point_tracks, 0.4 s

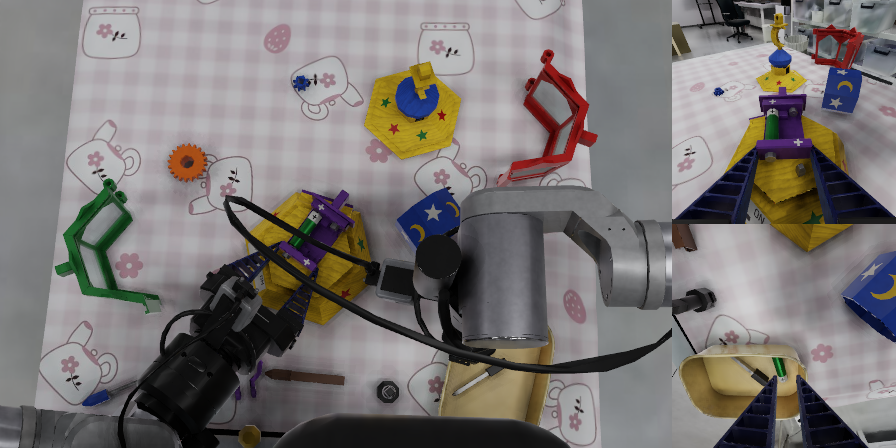R 155 104 879, 1 25 97, 26 -94 24, 21. L -49 44 916, 58 -69 43, 79 59 -13, 52. Camera 968, 0 -21 -98
0: (490.0, 298.8, 0.763)
1: (466.8, 332.2, 0.874)
2: (474.5, 297.6, 0.884)
10: (231.0, 336.0, 0.864)
11: (319.2, 279.0, 0.911)
12: (271.9, 242.9, 0.920)

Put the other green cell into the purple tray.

0: (503.3, 311.5, 0.775)
1: (479.6, 341.9, 0.887)
2: (483.6, 305.8, 0.897)
10: (231.2, 336.1, 0.864)
11: (306.0, 268.9, 0.914)
12: (285.2, 253.0, 0.918)
